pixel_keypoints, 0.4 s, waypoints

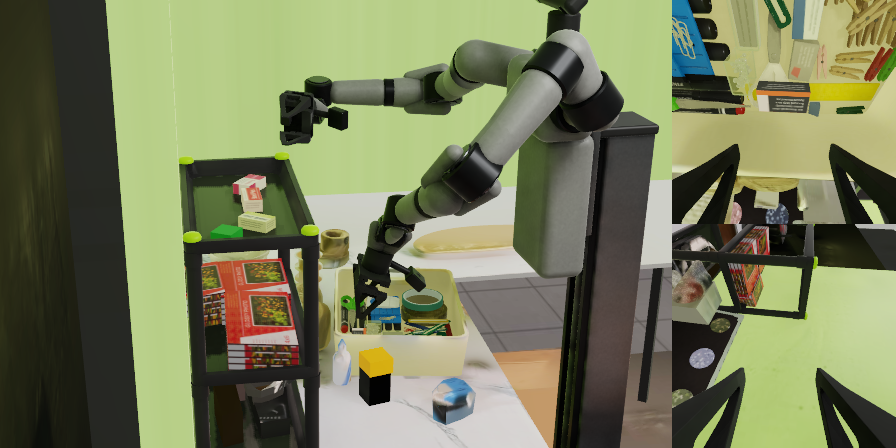R -103 -198 2138, -26 45 -86, 2 -88 -47, 58. L 50 167 2109, -31 88 37, 2 39 -92, 73. Camera 1003, 0 -94 -35

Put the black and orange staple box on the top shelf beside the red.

R467329500451386501451331499 L542587512523678511523645513
